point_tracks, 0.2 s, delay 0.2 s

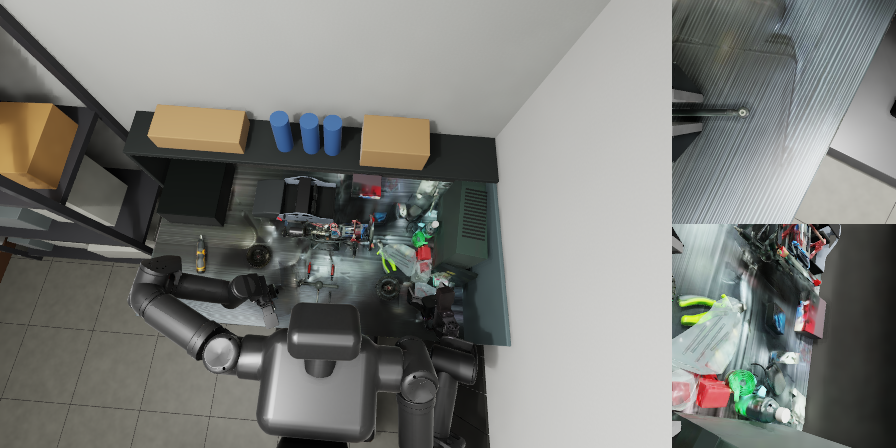R 304 210 1132, -17 -57 80, 98 -15 10, 107. L -264 298 1305, -1 33 95, -93 33 -13, 16. Camera 1357, 2 -32 -95
0: (437.3, 311.1, 1.036)
1: (405.4, 287.2, 1.126)
2: (439.9, 280.9, 1.139)
10: (264.7, 294.1, 1.191)
11: (266.2, 299.3, 1.302)
12: (274.8, 296.1, 1.307)

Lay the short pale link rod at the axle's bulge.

10: (265.1, 294.4, 1.199)
11: (268.4, 298.9, 1.311)
12: (273.1, 297.1, 1.314)
